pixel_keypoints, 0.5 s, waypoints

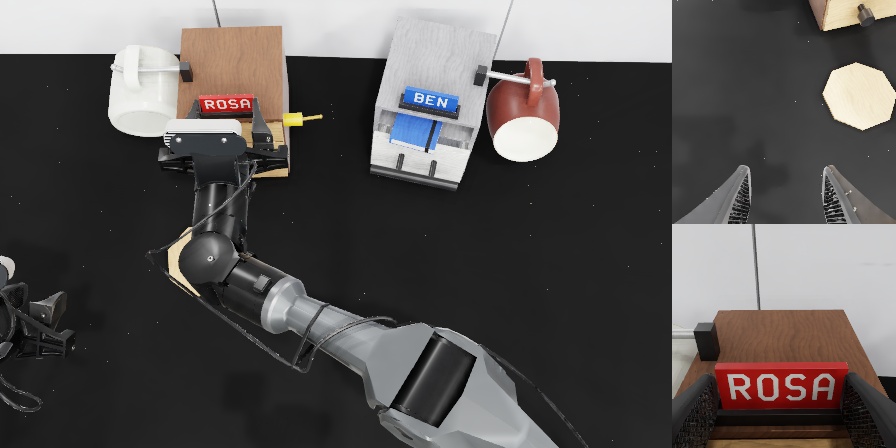R -129 -135 844, -3 -84 54, 100 -3 2, 63. L -306 76 728, 14 -28 95, 98 20 -8, 38. Camera 884, 0 -40 -92

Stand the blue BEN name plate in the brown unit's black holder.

R416444440379327451446312447 L202645542308579517253542528
